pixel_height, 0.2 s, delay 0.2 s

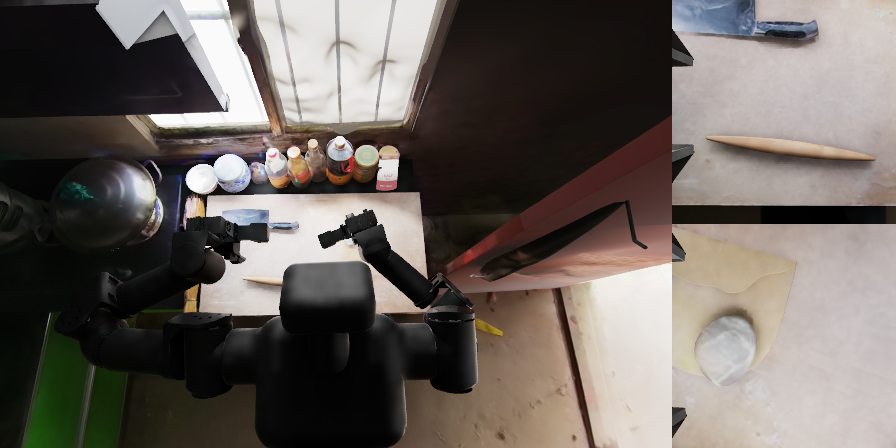R 53 1172 318, -1 99 10, -37 -10 92, 95. L -292 1006 234, 10 100 0, 3 0 -100, 56. Camera 1264, -1 96 29, 100 1 0

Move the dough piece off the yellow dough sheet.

R353233087497494500499 L241248258500500500499
